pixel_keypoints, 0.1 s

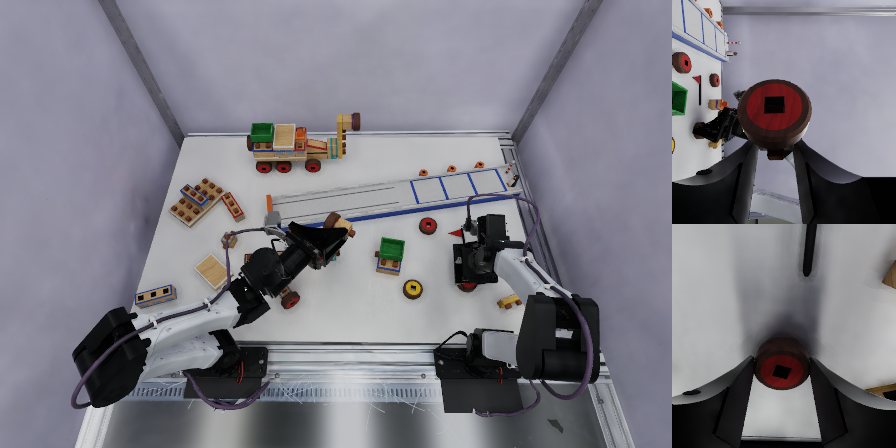R 354 149 996, 2 21 98, 100 -2 -1, 51. L 9 23 813, 65 -66 36, -3 -50 -86, 31. Camera 960, -2 -51 -86

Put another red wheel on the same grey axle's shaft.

R643561461616556466628558470 L467574500504512517504519484
